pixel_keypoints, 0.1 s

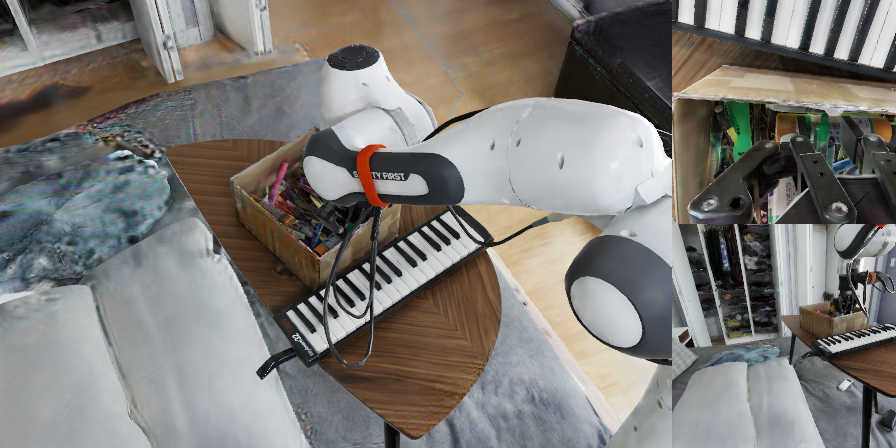R 20 3 1141, -1 63 77, -64 59 -49, 31. Camera 973, 1 -63 -78

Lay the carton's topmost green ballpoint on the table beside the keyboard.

R516431498523490499504518499
